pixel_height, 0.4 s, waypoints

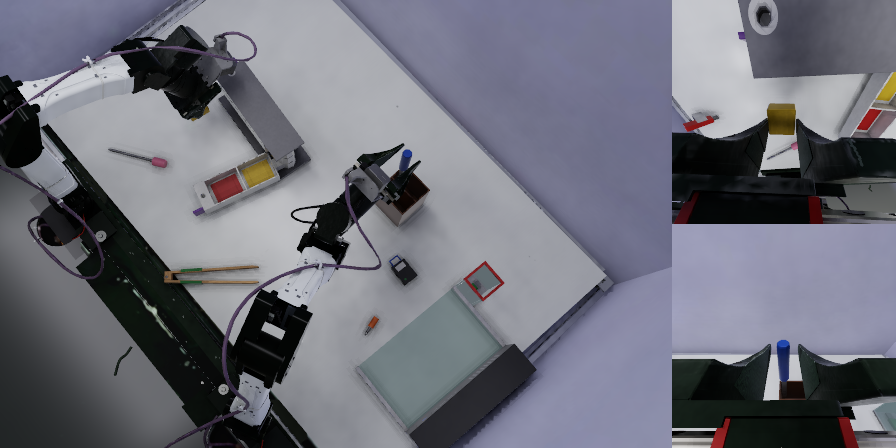R 132 1119 400, 71 -27 65, 67 1 -74, 40. L -310 1267 571, 31 93 19, 54 -1 -84, 40. Camera 1356, 0 97 23, 100 0 0

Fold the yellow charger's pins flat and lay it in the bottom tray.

R407156235499500501501 L211116117504503494480
